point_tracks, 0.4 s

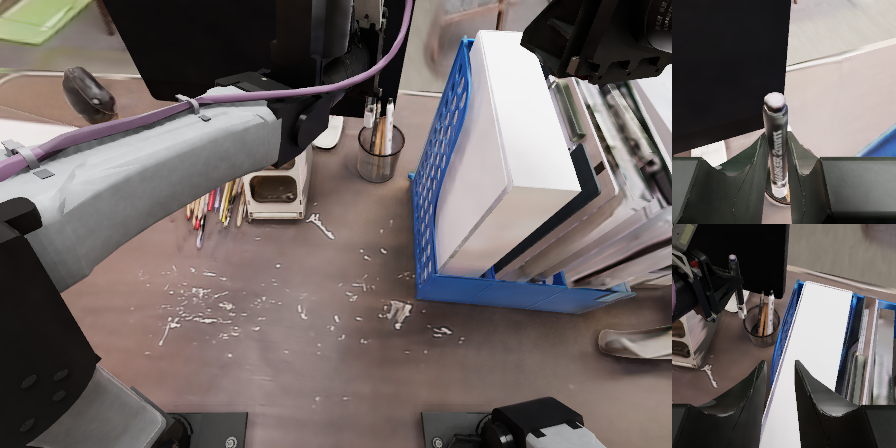R 172 -158 259, -17 -65 74, 98 -16 8, 20. L 56 -239 473, 46 -66 59, 89 35 -29, 13. Camera 557, 0 -48 -88
0: (697.0, 74.1, 0.171)
1: (525.3, 30.6, 0.257)
2: (571.7, 25.3, 0.261)
10: (336.4, 96.5, 0.402)
11: (384.1, 64.3, 0.468)
12: (363.4, 59.7, 0.478)

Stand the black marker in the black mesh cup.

0: (696.5, 74.4, 0.171)
1: (524.9, 30.4, 0.257)
2: (572.2, 25.1, 0.261)
10: (349.8, 104.8, 0.435)
11: (385.4, 71.5, 0.505)
12: (373.5, 68.5, 0.510)
